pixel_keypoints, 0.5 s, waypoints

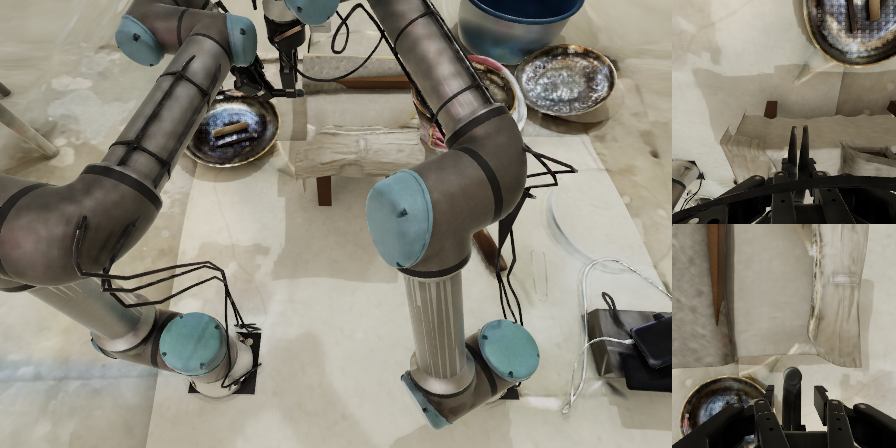R -99 -310 879, -1 50 86, 0 86 -50, 47. L -156 -302 894, 51 43 74, 0 -86 50, 20. Camera 986, -1 -50 -87

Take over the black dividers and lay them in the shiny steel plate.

R455203472461257486458305464 L395243500433297494431307506
